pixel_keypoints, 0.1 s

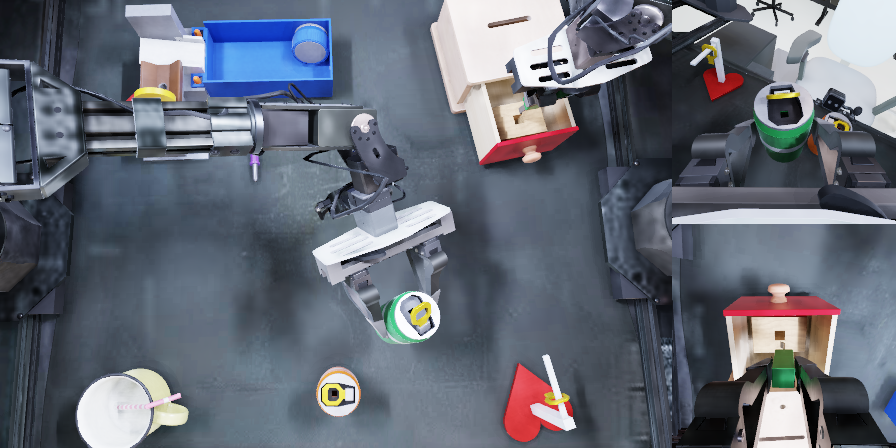R 255 -160 653, -7 12 99, -97 20 -10, 17. L 78 103 580, 26 89 38, -89 38 -27, 53. Camera 744, 0 -18 -98

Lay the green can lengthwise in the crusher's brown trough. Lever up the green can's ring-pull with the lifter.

R752253512709315508693320511 L545495500557646510581628491
